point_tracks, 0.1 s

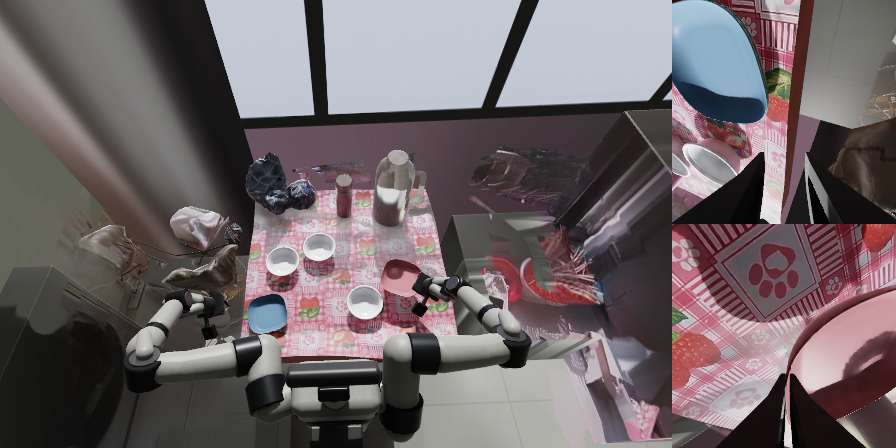R 310 240 1346, -20 22 95, -85 -52 -7, 3. L -395 301 1289, 36 29 88, -92 28 28, 27. Camera 1347, -3 -56 -83
0: (433.5, 286.4, 1.232)
1: (421.2, 289.6, 1.347)
2: (416.1, 286.6, 1.345)
10: (202.7, 304.9, 1.182)
11: (220.4, 309.4, 1.295)
12: (231.3, 306.6, 1.282)

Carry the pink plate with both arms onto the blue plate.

0: (428.9, 275.2, 1.260)
1: (414.7, 280.2, 1.372)
2: (410.1, 278.4, 1.369)
10: (202.7, 304.9, 1.183)
11: (220.3, 309.5, 1.296)
12: (231.4, 306.6, 1.282)
